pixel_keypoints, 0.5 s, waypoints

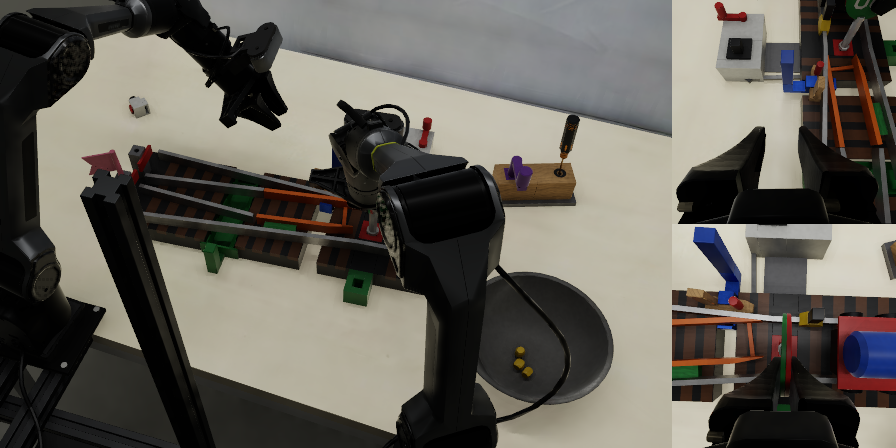R 52 -31 1106, 10 29 95, 97 18 -15, 6. L -95 -171 1200, 63 59 51, -22 76 -61, 30. Camera 960, 0 -63 -78

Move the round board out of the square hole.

R532401476530446478544450479 L386258500435352501444323499
